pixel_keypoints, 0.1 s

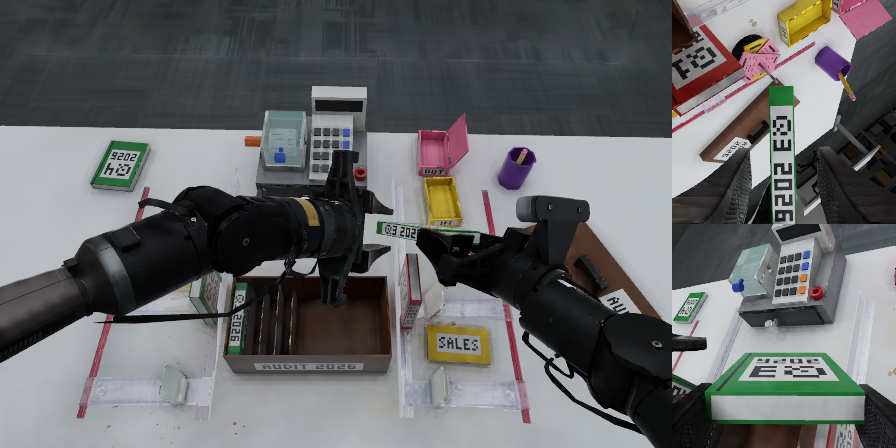R 135 20 535, -49 -33 80, 84 4 53, 74. L 49 6 545, 64 1 77, 8 -100 -5, 36. Camera 692, 0 -54 -84

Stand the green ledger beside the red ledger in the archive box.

R706595499591524505642527495 L481509525551472520546547520
